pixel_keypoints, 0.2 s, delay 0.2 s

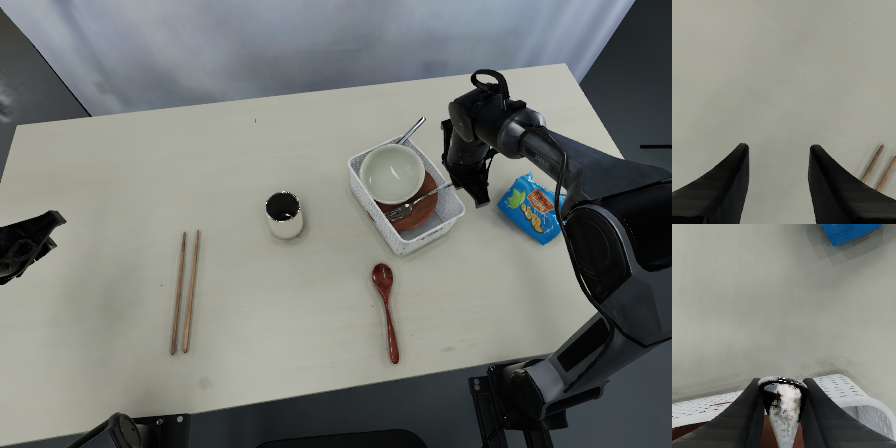R 230 -85 723, 18 29 94, 28 90 -33, 18. L -450 38 582, -17 -1 99, 78 -62 13, 30. Camera 718, 0 -46 -89

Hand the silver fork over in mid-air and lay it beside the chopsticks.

R650394453635432457639446466 L146548500217521500186554499
